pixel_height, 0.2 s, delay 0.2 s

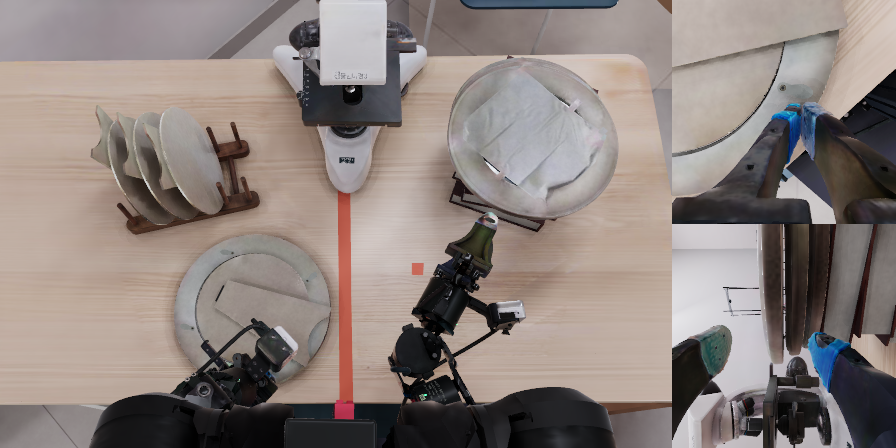R 193 834 296, 50 -1 86, 0 100 1, 51. L -112 967 110, 28 93 25, 70 -2 -72, 0. Camera 998, -1 94 34, 100 1 0

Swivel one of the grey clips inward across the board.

R485227164500500500499 L272379029500500501501
